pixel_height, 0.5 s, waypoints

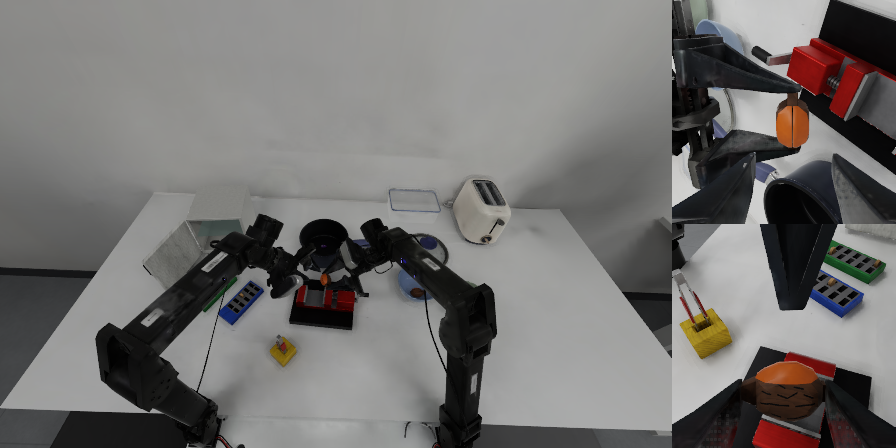R 0 673 409, -83 51 -21, -23 1 97, 46. L -45 633 405, 68 72 17, -70 70 -16, 44. Camera 824, 2 73 68, 100 -3 0

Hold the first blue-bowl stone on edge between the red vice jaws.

R328280153500500501493 L312274192499500499499
